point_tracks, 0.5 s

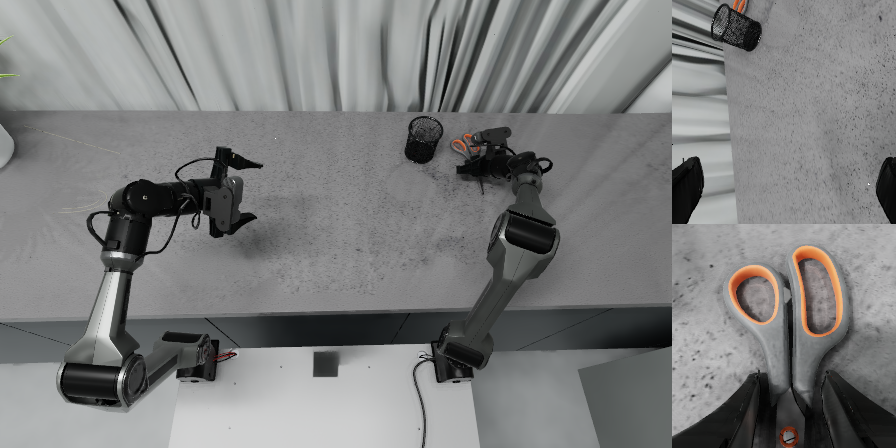R 382 -170 1075, -16 -25 96, 98 -18 12, 33. L -164 -64 771, 69 -12 72, -17 93 32, 98. Camera 887, 0 -46 -89
0: (499.8, 166.7, 0.961)
1: (466.4, 163.5, 1.072)
2: (484.3, 160.4, 1.078)
10: (194.9, 195.3, 0.685)
11: (249.6, 219.5, 0.790)
12: (255.8, 161.7, 0.753)

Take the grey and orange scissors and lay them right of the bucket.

0: (507.3, 161.4, 0.925)
1: (467.0, 159.6, 1.035)
2: (495.1, 154.8, 1.045)
10: (194.9, 195.2, 0.685)
11: (249.5, 219.7, 0.790)
12: (255.8, 161.4, 0.752)
